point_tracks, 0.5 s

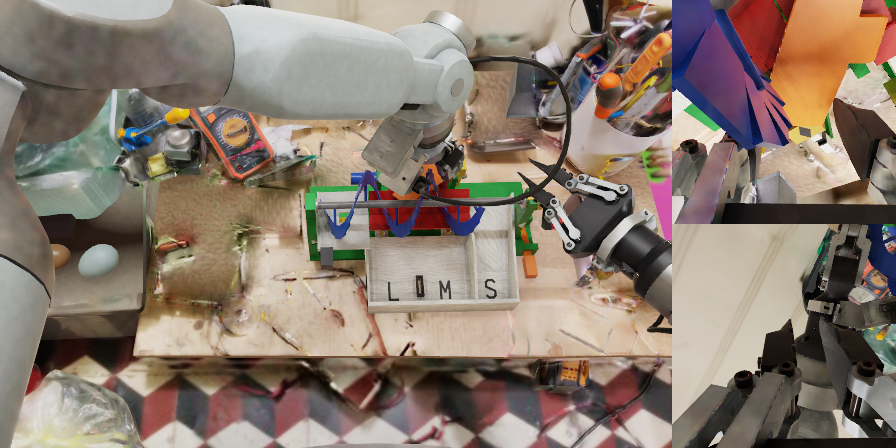R 226 -63 683, -54 -60 59, -63 75 19, 17. L 143 -80 867, 21 24 95, -78 -54 31, 42. Camera 844, -1 -44 -90
0: (612.8, 232.4, 0.612)
1: (539.8, 158.0, 0.680)
2: (518.0, 182.1, 0.687)
10: (427.8, 140.1, 0.753)
11: (415.4, 159.4, 0.876)
12: (450.3, 181.1, 0.857)

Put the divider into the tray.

0: (609.6, 226.8, 0.611)
1: (532.2, 155.3, 0.678)
2: (512.4, 182.4, 0.688)
10: (424.6, 133.3, 0.747)
11: (424.4, 161.0, 0.864)
12: (435.7, 168.0, 0.857)
